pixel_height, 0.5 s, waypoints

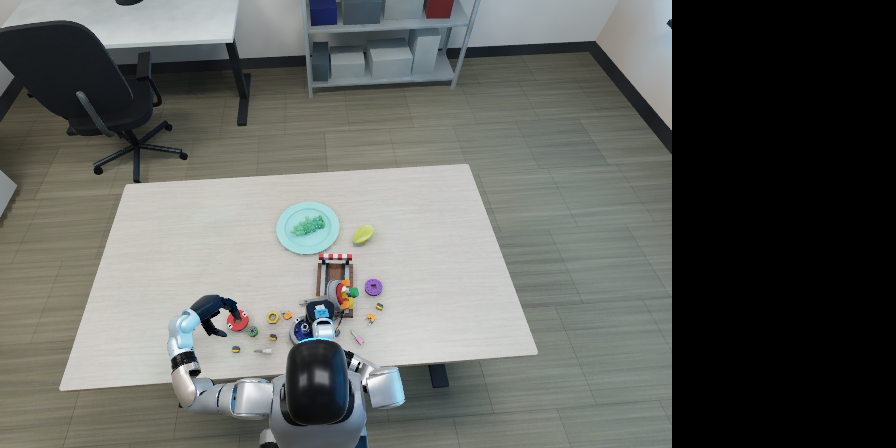R -85 1164 396, -51 83 -23, -33 6 94, 22, tips -54 67 112, -50 96 119, -62 49 36. L -322 1067 370, 50 81 -30, 51 1 86, 46, tips 4 53 125, 5 109 132, 42 42 54. Camera 1215, -1 83 56, 100 1 0

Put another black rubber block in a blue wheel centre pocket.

R313327051501500500517t499497500i499504500 L231325146500500501505t500501500i500499500
